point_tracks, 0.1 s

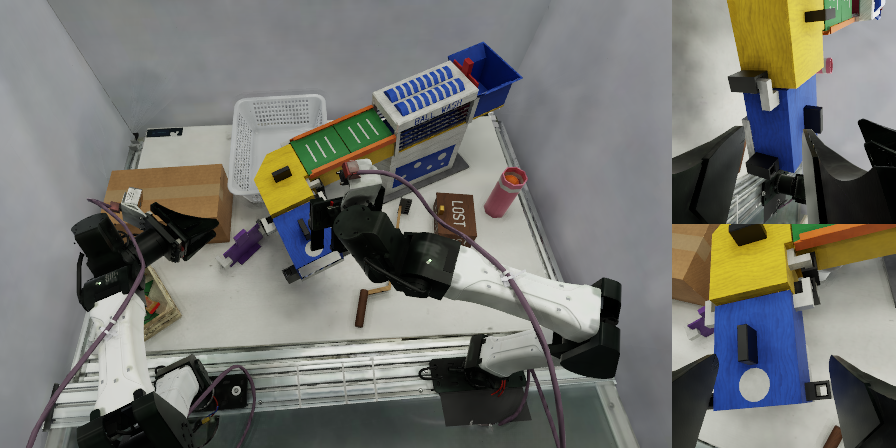R -6 -13 736, -40 -55 73, 92 -22 33, 81. L -257 9 796, 58 -54 61, 37 -49 -79, 43. Camera 932, -1 -51 -86
0: (361.6, 256.3, 0.648)
1: (307.4, 222.6, 0.720)
2: (357.2, 211.2, 0.753)
10: (156.8, 264.2, 0.722)
11: (210.0, 220.5, 0.771)
12: (206.4, 235.6, 0.820)

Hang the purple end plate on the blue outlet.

0: (374.6, 253.1, 0.673)
1: (317.5, 222.0, 0.738)
2: (363.9, 219.1, 0.789)
10: (162.5, 266.5, 0.749)
11: (216.5, 227.6, 0.799)
12: (207.2, 236.3, 0.848)
